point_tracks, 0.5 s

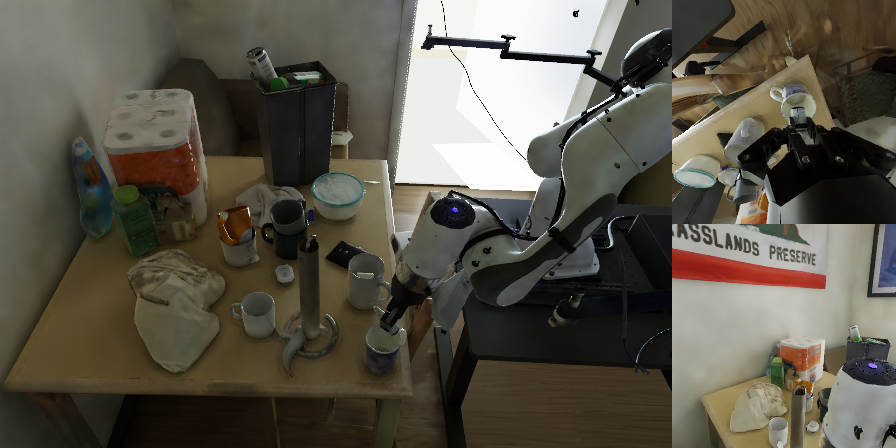R 112 204 1062, -22 65 73, -52 55 -65, 26. Camera 1000, 2 -75 -66
0: (408.1, 289.3, 0.974)
1: (394.3, 313.7, 1.077)
2: (384.4, 328.5, 1.047)

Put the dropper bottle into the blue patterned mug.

0: (406.8, 290.1, 0.972)
1: (389.9, 318.0, 1.067)
2: (385.5, 324.4, 1.054)
